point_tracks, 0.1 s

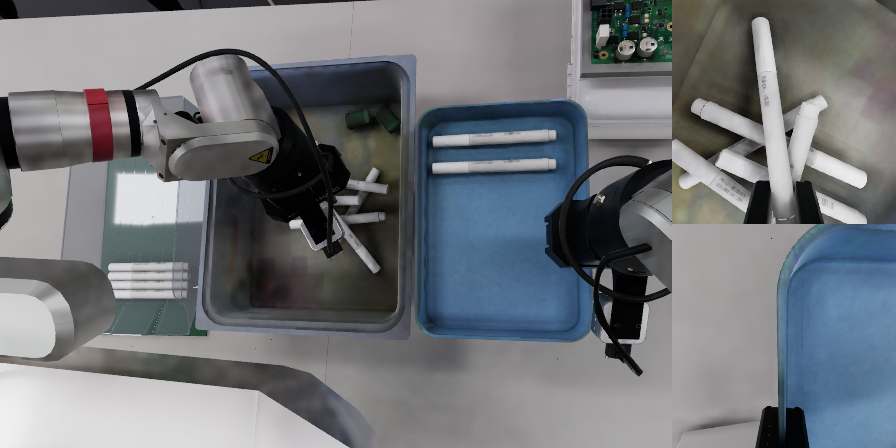R 269 17 658, 3 14 99, -100 -2 3, 2. L -22 -35 849, 35 33 87, -85 51 15, 14. Camera 856, -26 -14 -96
0: (636.6, 224.0, 0.540)
1: (596.2, 240.2, 0.658)
2: (575.1, 239.8, 0.659)
10: (283.0, 162.7, 0.744)
11: (310.0, 205.0, 0.852)
12: (330.3, 192.6, 0.847)

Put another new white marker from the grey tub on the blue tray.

0: (636.5, 224.5, 0.540)
1: (594.8, 240.3, 0.658)
2: (576.1, 239.9, 0.659)
10: (282.9, 162.6, 0.745)
11: (312.4, 203.6, 0.851)
12: (327.9, 194.1, 0.847)
